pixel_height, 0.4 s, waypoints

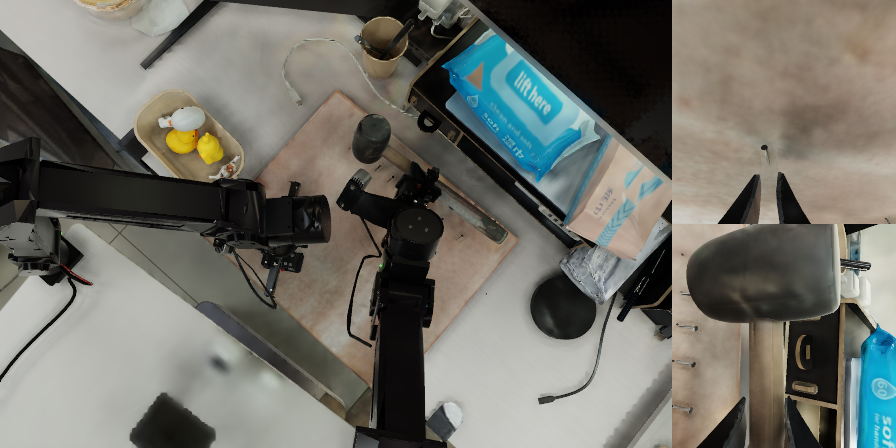R 117 927 246, 13 52 84, 34 -82 45, 20. L -55 978 139, 22 97 -4, 23 -1 97, 12. Camera 1022, 0 98 18, 100 0 0

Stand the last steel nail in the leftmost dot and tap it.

R407178067499500497480 L296250033501503502501
